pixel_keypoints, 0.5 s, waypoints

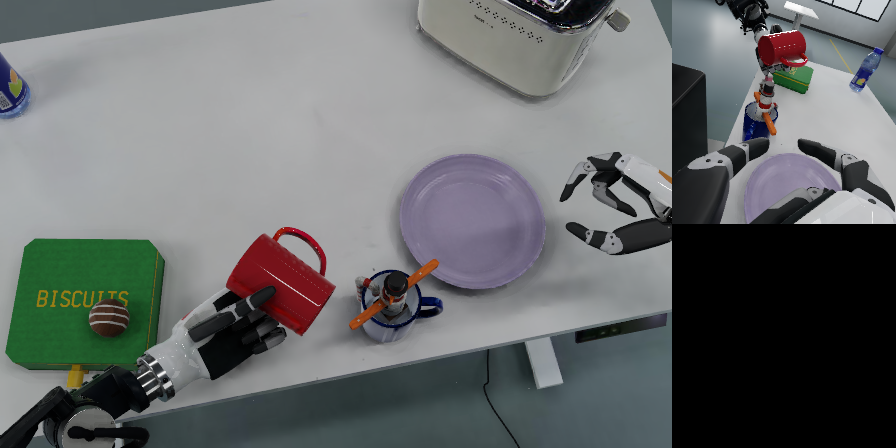R 251 -14 785, -95 25 16, -24 -97 10, 24, tips -8 108 204, -9 156 208, -16 119 145, -37 124 145, -55 128 144. L -63 71 782, 78 -45 -43, 35 -26 90, 69, tips -16 101 185, -14 195 188, 1 134 131, 21 141 129, 39 150 128. Camera 948, 0 -37 -93

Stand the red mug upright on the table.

R842439500736514499723449500t500500500m500500500 L359639484459584504457613555t500500500i500500500
